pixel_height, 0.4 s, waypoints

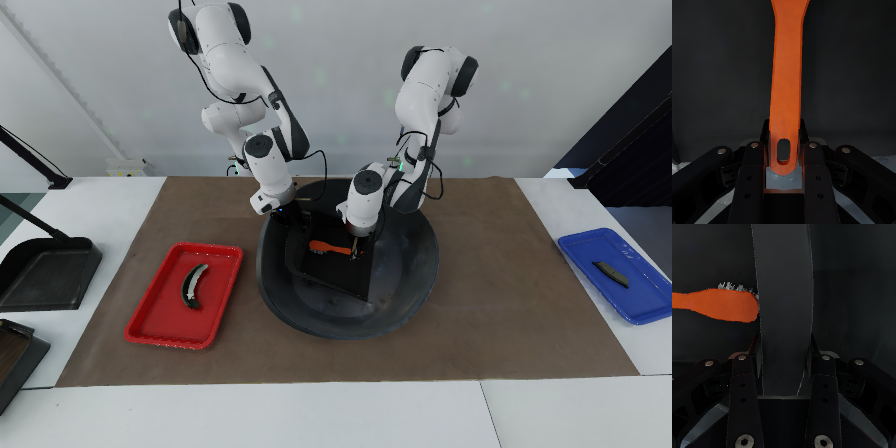R -112 706 485, 18 98 -4, -96 19 19, 40. L 89 754 416, 1 100 -1, 23 1 97, 24. Camera 803, 2 81 58, 100 -3 0

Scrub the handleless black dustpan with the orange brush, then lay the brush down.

R298229093500500500460 L356252055501502500476
